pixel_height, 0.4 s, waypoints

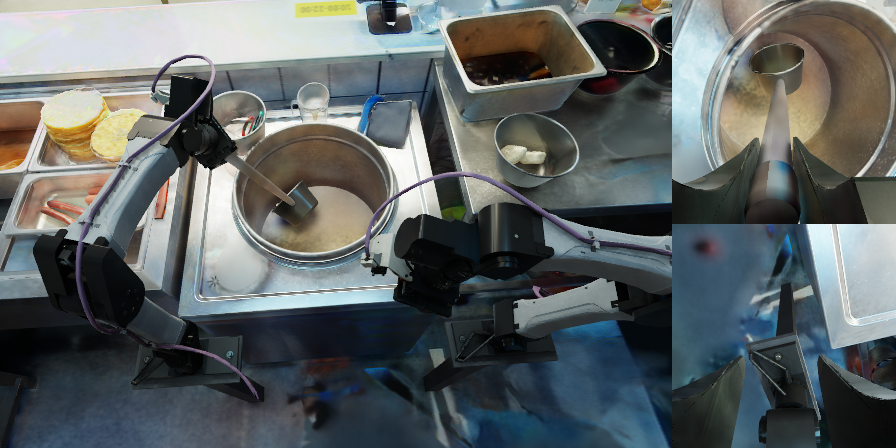R 146 677 224, -35 93 6, 20 1 98, 54. L -247 675 544, -3 77 64, 81 -35 47, 25. Camera 1152, -1 88 48, 100 2 0

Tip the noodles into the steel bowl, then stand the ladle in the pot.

R424294475500500500501 L221159465503502497475
